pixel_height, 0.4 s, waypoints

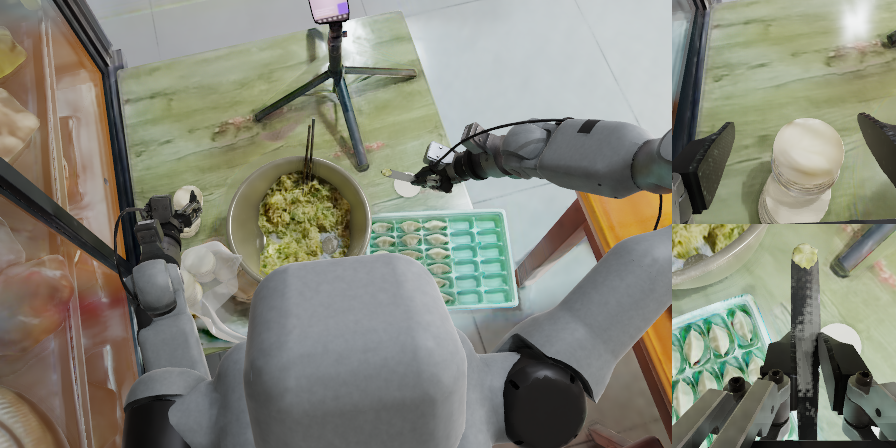R 161 1138 513, -53 83 18, 34 1 94, 18. L -368 1168 490, -11 57 81, 99 0 14, 77. Camera 1300, -1 94 34, 100 1 0

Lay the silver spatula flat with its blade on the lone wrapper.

R348204169501495500494 L175195133500500500501
